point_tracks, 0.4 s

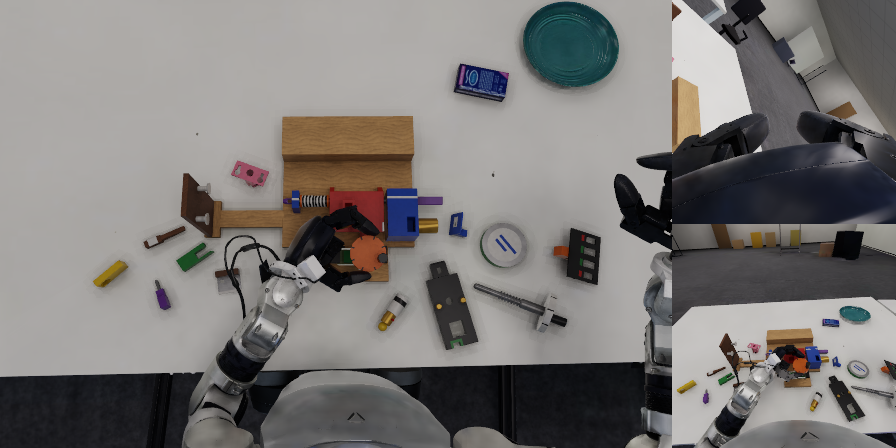R 302 -54 494, -80 -57 17, 30 -63 -72, 21, tips -19 65 119, -19 102 118, -53 46 56. L 50 44 743, 95 20 23, 18 -98 12, 54, tips 12 52 125, 16 122 124, 51 52 62. Camera 832, 0 -22 -98
0: (745.6, 238.7, 0.474)
1: (619.2, 184.3, 0.509)
2: (649.1, 155.5, 0.479)
3: (-0.019, 0.065, 0.119)
4: (-0.019, 0.102, 0.118)
5: (-0.053, 0.046, 0.056)
10: (292.1, 236.9, 0.715)
11: (372.8, 228.8, 0.747)
12: (364.4, 276.6, 0.738)
13: (0.012, 0.052, 0.125)
14: (0.016, 0.122, 0.124)
15: (0.051, 0.052, 0.062)

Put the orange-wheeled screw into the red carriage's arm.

0: (745.6, 238.7, 0.473)
1: (616.7, 186.5, 0.511)
2: (651.2, 153.1, 0.477)
3: (-0.019, 0.066, 0.119)
4: (-0.019, 0.101, 0.118)
10: (292.3, 237.3, 0.721)
11: (371.6, 234.2, 0.752)
12: (364.9, 272.0, 0.745)
